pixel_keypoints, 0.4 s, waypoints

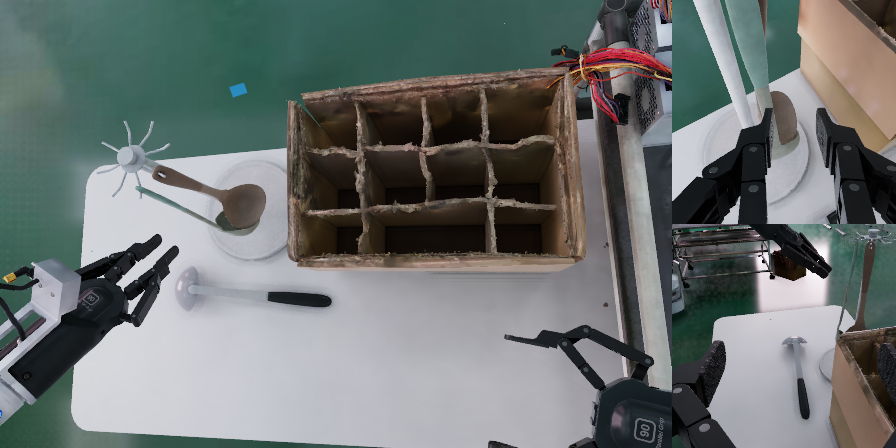R 150 157 478, -91 -14 39, 20 -97 12, 95. L -251 35 728, 53 -61 58, 84 46 -28, 29. Camera 983, -25 -15 -96

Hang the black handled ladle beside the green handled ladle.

L326633596396596617375559606
